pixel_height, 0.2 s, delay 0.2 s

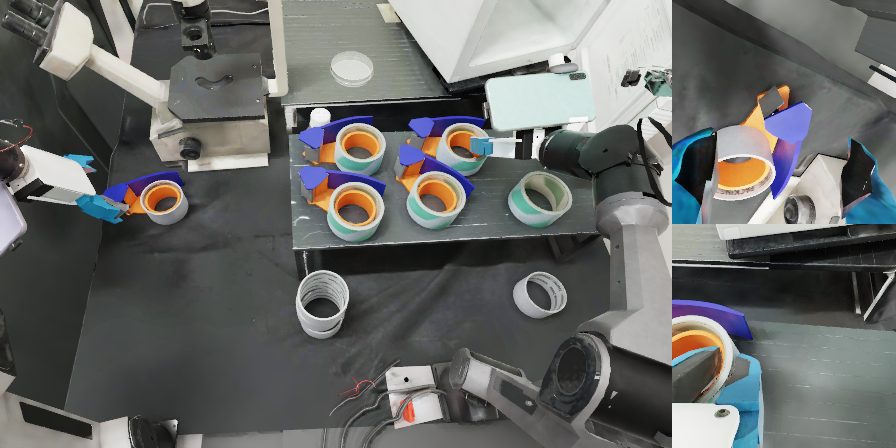R 314 521 456, -5 70 71, 99 -6 13, 16. L -403 629 389, 7 92 38, -59 -27 76, 82. Camera 714, 6 88 47, 100 -7 0

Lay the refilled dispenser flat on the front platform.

R482148186499501502527 L108192085500500500501
